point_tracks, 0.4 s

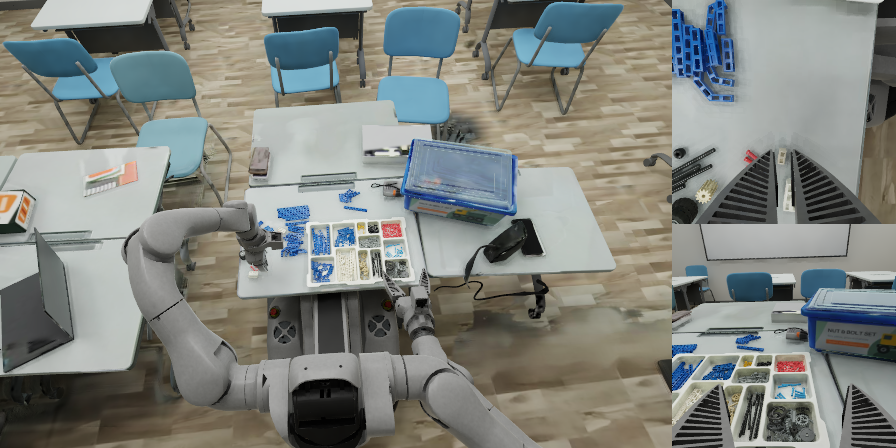R 219 158 1205, -6 -59 80, 100 -6 4, 119. L -260 157 1364, 3 54 84, 12 83 -54, 15. Camera 1271, -3 -53 -85
0: (412.4, 301.2, 1.109)
1: (382.5, 274.4, 1.202)
2: (425.1, 271.6, 1.207)
10: (257.9, 251.5, 1.263)
11: (264.9, 271.4, 1.355)
12: (264.7, 262.8, 1.373)

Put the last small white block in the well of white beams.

10: (257.8, 251.4, 1.264)
11: (264.7, 271.5, 1.355)
12: (264.5, 262.6, 1.374)
